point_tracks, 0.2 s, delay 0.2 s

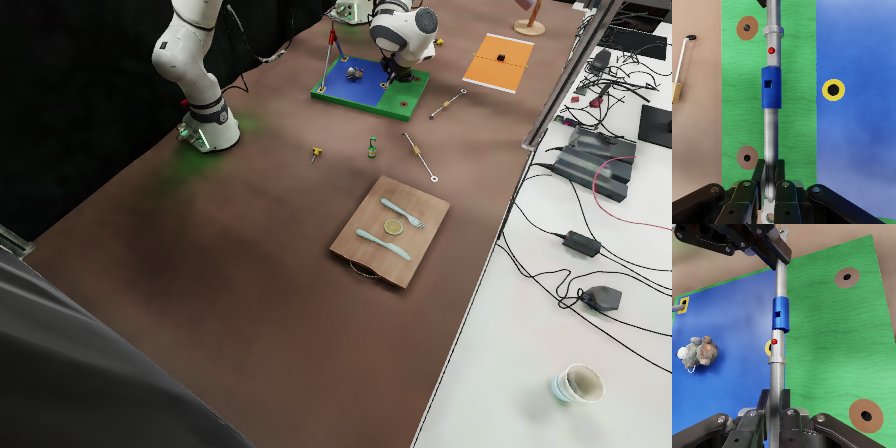R 204 -537 1242, -11 1 99, 85 51 9, 11. L 264 -659 1322, 21 74 63, -87 -15 46, 11. Camera 845, -2 -56 -83
0: (401.1, 62.8, 1.122)
1: (387.7, 76.1, 1.240)
2: (394.8, 80.8, 1.243)
10: (400.6, 21.8, 1.246)
11: (399.4, 56.5, 1.329)
12: (407.1, 55.8, 1.315)

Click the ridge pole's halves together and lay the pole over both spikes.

0: (402.9, 60.2, 1.131)
1: (390.8, 74.5, 1.249)
2: (395.4, 77.4, 1.251)
10: (400.3, 21.6, 1.243)
11: (400.4, 56.5, 1.323)
12: (405.4, 56.0, 1.313)
